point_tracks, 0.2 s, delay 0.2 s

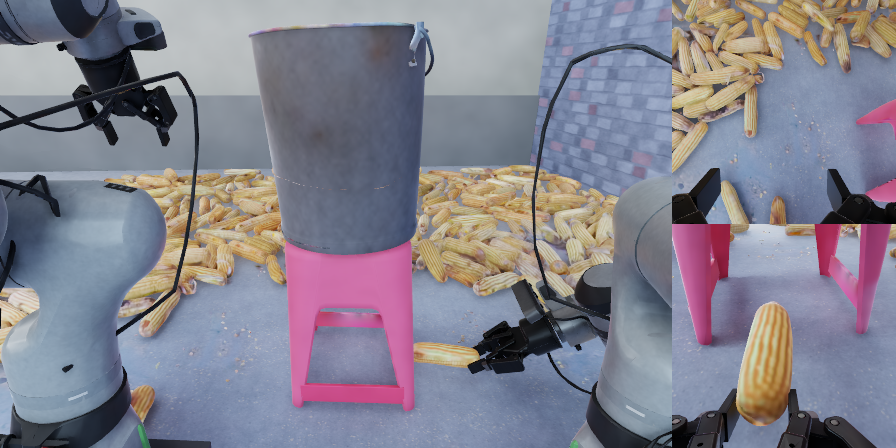R 283 279 917, -83 46 32, 17 -33 93, 42. L -339 -141 775, 2 67 74, 100 4 -6, 88. Camera 617, 0 -94 -33
0: (530.0, 337.5, 0.878)
1: (475.4, 369.5, 0.888)
2: (471.9, 350.8, 0.946)
10: (114.1, 80.1, 0.686)
11: (171.3, 143.8, 0.772)
12: (110.7, 142.2, 0.779)

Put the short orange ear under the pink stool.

0: (479.3, 338.5, 0.904)
1: (425.4, 361.6, 0.931)
2: (425.3, 355.4, 0.951)
